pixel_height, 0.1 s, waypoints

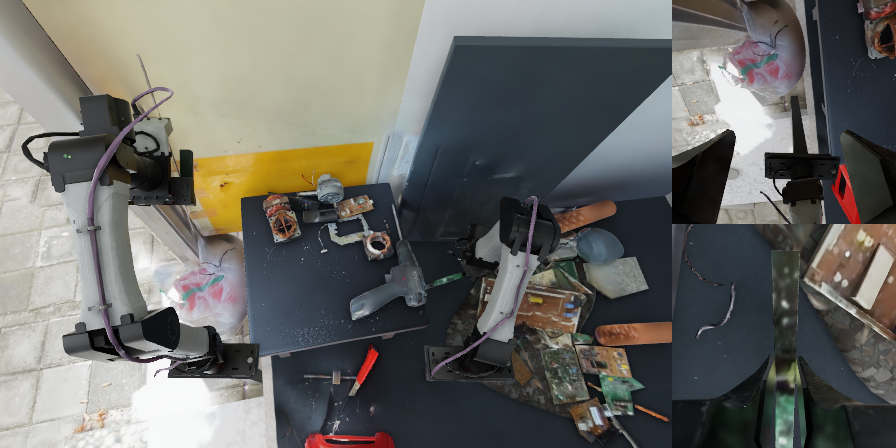R 482 1098 400, 55 82 18, 29 2 -96, 17. L -322 601 364, -2 89 46, 100 1 1, 87. Camera 1255, 2 89 46, 100 -2 0

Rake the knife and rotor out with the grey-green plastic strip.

R487272178498501495483 L170199654
